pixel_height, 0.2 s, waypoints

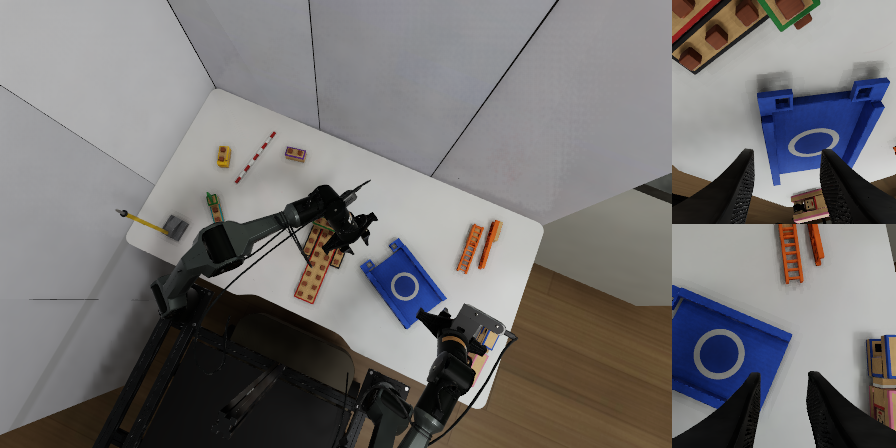R 273 918 -17, 27 85 44, 86 0 -52, 27. L 58 1020 172, 35 88 -32, 83 -13 55, 40. Camera 1151, 0 97 22, 100 0 0

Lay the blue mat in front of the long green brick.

R451317235502501499501 L367265094488496507499
